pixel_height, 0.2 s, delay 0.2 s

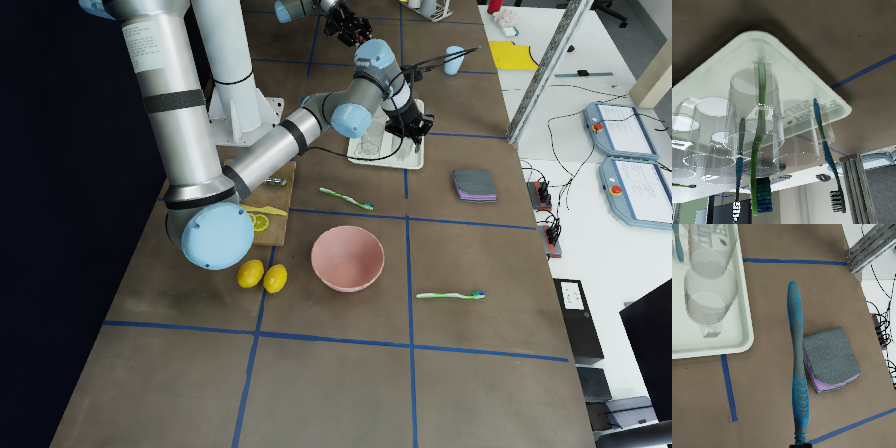R 227 725 780, 47 87 15, 86 -42 -30, 6. L 119 771 1302, 64 47 -61, 72 -7 69, 42. Camera 985, 1 82 57, 100 -1 0

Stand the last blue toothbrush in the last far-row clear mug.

R419124295495485493494 L367047214500500500499
